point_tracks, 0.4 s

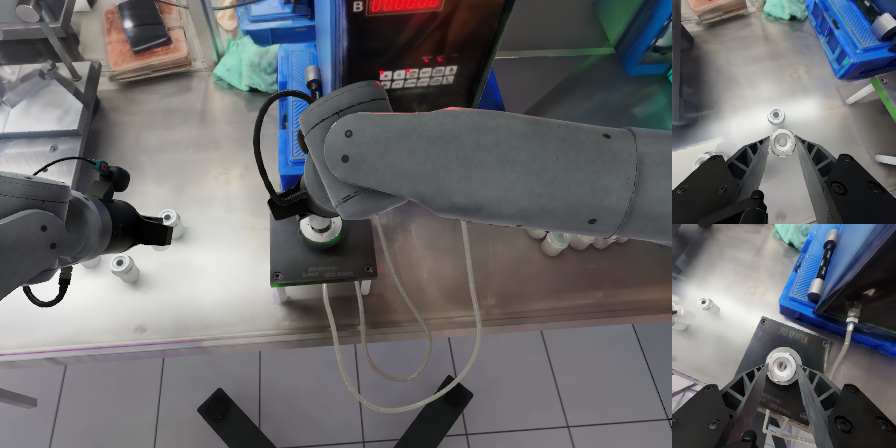R -23 -29 647, -16 12 98, 91 -37 20, 30. L -267 9 700, 10 1 99, 98 17 -10, 30. Camera 715, 0 -49 -87
0: (332.4, 184.2, 0.529)
1: (301.0, 209.2, 0.642)
2: (335.3, 195.7, 0.652)
10: (101.4, 230.9, 0.581)
11: (166.3, 233.3, 0.697)
12: (133.6, 227.5, 0.702)

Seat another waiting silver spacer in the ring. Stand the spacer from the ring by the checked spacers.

0: (333.6, 184.7, 0.531)
1: (308.5, 207.0, 0.645)
2: (330.5, 198.4, 0.651)
10: (103.3, 232.9, 0.585)
11: (161.5, 233.8, 0.703)
12: (140.9, 230.1, 0.706)
